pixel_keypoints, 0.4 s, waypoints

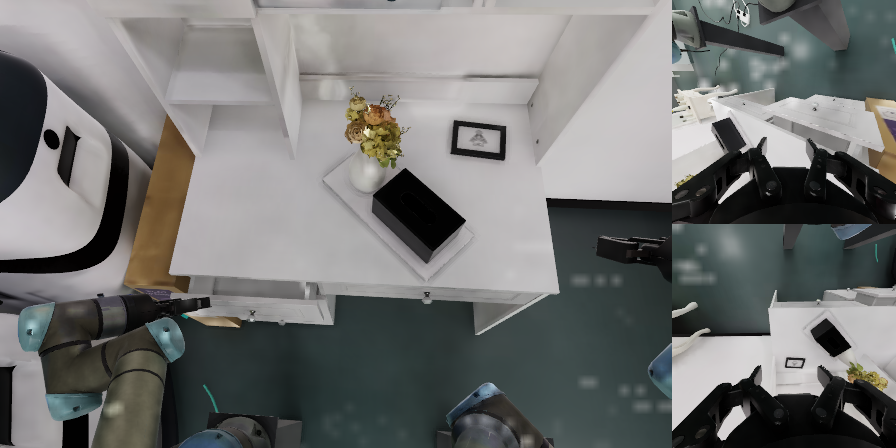R 454 30 646, 6 -11 99, -100 -4 6, 88. L -310 179 936, 63 1 78, -76 19 62, 64. Camera 1057, -5 -40 -92

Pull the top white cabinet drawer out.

L338655691382649650390645648
